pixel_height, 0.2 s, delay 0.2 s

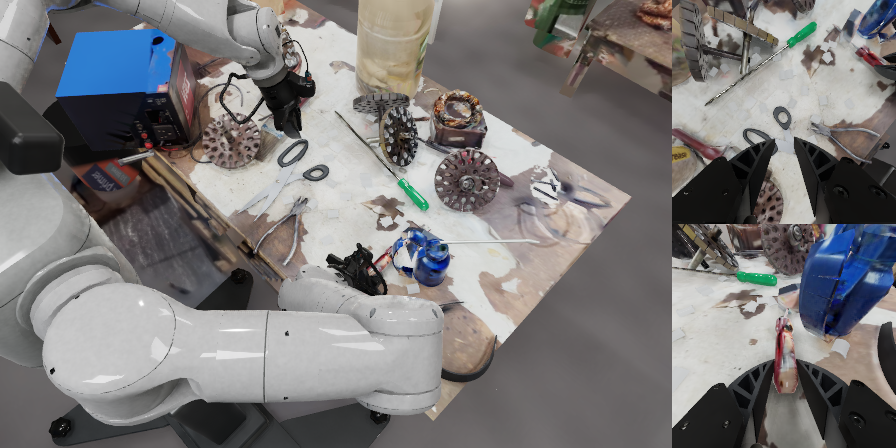R 73 924 453, 51 66 54, 73 -1 -68, 28. L -93 780 741, 26 97 -1, -7 1 -100, 34. Camera 942, -1 85 53, 100 1 0

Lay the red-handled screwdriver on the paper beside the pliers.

R347278019500499501481 L298131162500500500501
